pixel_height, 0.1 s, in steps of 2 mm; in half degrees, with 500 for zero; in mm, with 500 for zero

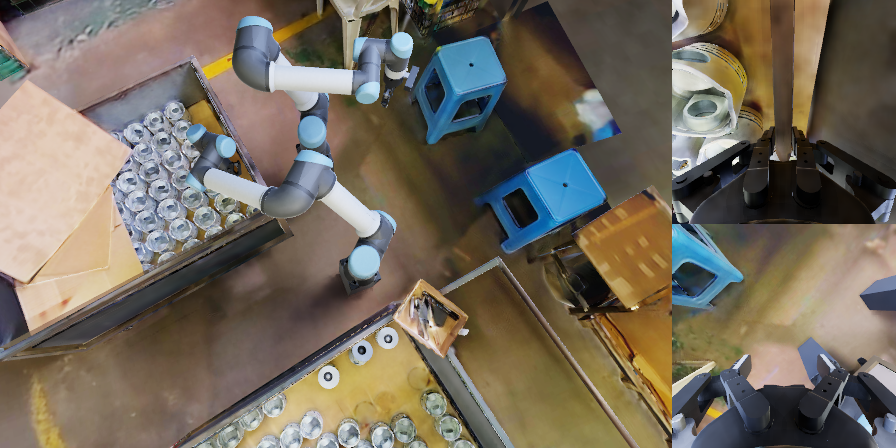R 209 1320 860, -2 100 -2, -37 -2 -93, 85. L -432 1517 574, 31 89 -33, 86 -11 50, 22. Camera 1809, 0 97 25, 100 0 0

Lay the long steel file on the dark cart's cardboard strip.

R388096244 L237183139500500500478
